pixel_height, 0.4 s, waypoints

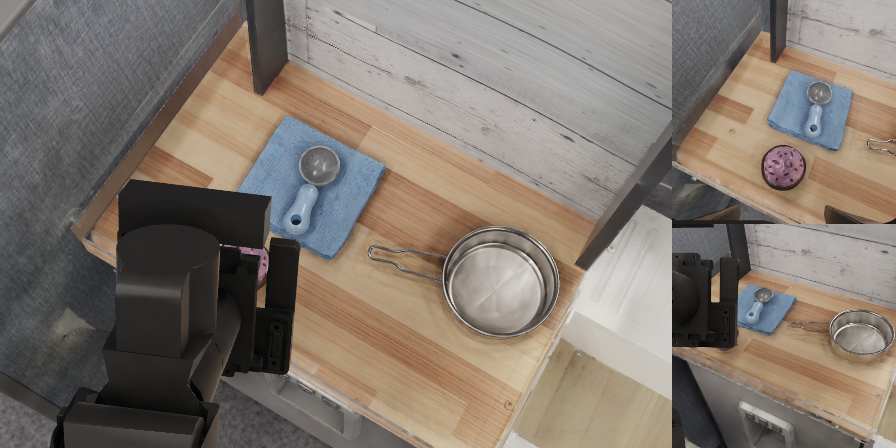R -87 695 198, 10 69 71, 99 -1 -13, 73. Camera 766, 0 93 36, 100 0 0

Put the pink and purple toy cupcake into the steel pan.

R240240057510500499500
